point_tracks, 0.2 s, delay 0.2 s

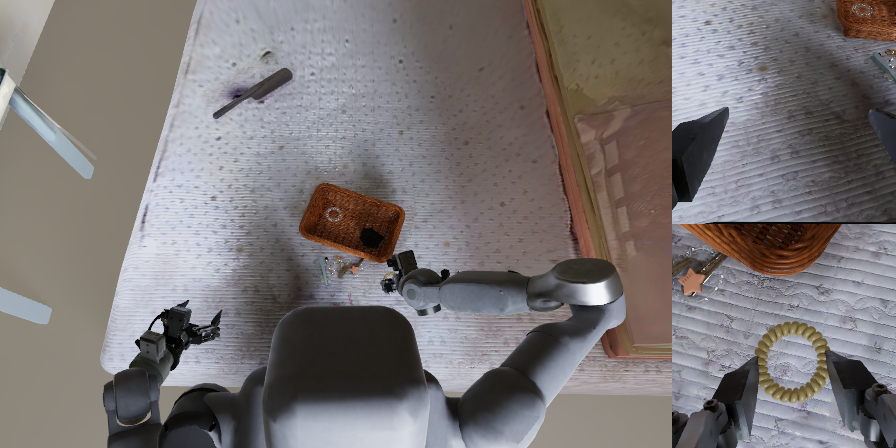R 166 167 1386, -13 6 99, 95 -29 14, 46. L -325 204 1158, 22 -42 88, 96 24 -13, 88. Camera 1380, 0 -44 -90
0: (402.9, 283.2, 1.267)
1: (381.6, 283.8, 1.382)
2: (402.5, 277.1, 1.391)
10: (179.5, 337.4, 1.052)
11: (225.0, 312.3, 1.151)
12: (184.5, 300.9, 1.165)

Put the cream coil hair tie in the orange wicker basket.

0: (380.6, 259.1, 1.250)
1: (371.2, 257.4, 1.369)
2: (378.3, 256.7, 1.370)
